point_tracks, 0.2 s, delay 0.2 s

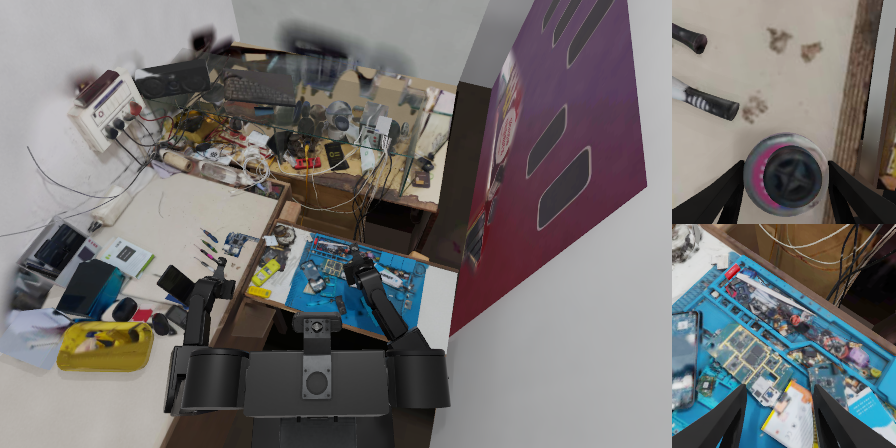R 59 144 1309, -26 -19 95, 93 -30 19, 46. L -404 231 1350, 6 13 99, 98 16 -8, 57. Camera 1314, 2 -49 -87
0: (363.6, 275.3, 1.195)
1: (343.9, 267.5, 1.302)
2: (361.1, 261.5, 1.315)
10: (213.0, 288.3, 1.231)
11: (235.8, 288.8, 1.347)
12: (215.6, 285.2, 1.353)

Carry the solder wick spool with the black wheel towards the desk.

0: (363.5, 275.4, 1.195)
1: (343.8, 267.6, 1.302)
2: (361.1, 261.5, 1.315)
10: (213.0, 288.4, 1.230)
11: (237.8, 289.2, 1.346)
12: (213.4, 285.0, 1.353)
